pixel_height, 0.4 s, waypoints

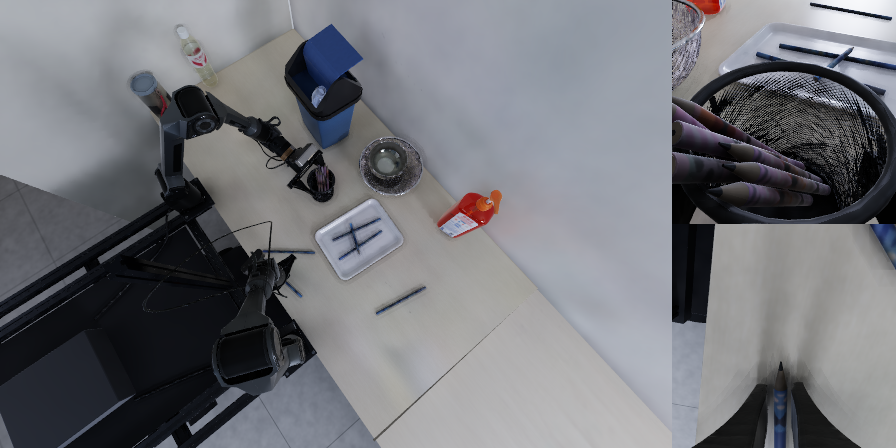R -180 898 58, 0 100 -1, 64 1 77, 15. L -56 844 372, 72 41 -56, -61 0 -79, 86. Camera 911, 0 97 26, 100 0 0

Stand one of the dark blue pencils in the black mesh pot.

R281279012501500500485 L320183067500500500484
